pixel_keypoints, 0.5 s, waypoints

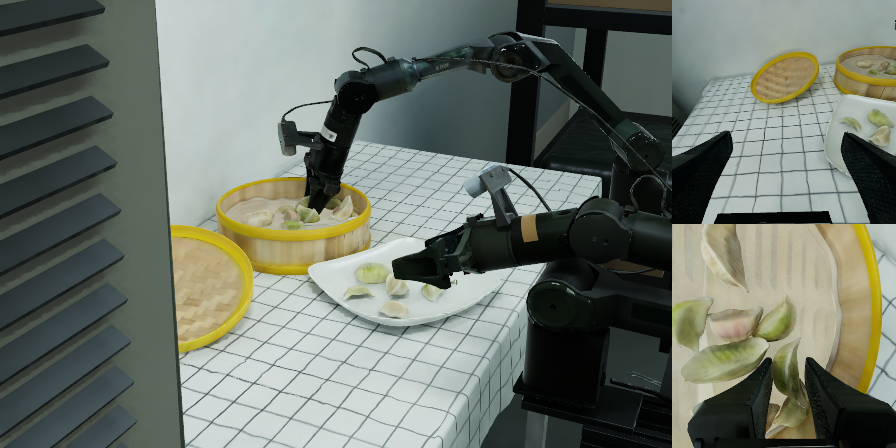R -41 -37 1582, -32 82 48, -14 -54 83, 29. L 102 40 1099, -86 16 48, 45 -19 87, 99. Camera 619, 0 -92 -38

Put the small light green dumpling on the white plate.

R498381500479478502475460498
